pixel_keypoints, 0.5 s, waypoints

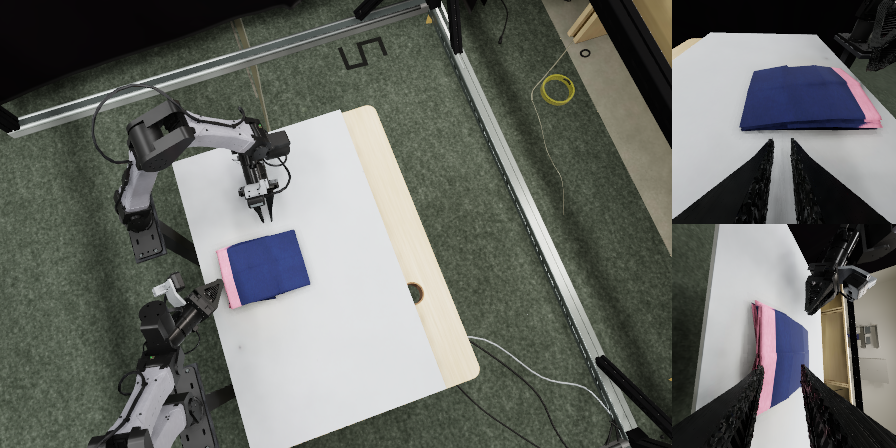R -293 152 1143, 47 -60 65, 55 -38 -74, 40. L -180 -17 1215, 21 94 25, -97 24 -9, 20. Camera 1218, 0 -24 -97

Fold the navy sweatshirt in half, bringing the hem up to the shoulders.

R347644496375594497385583492 L420424498426492499438488499
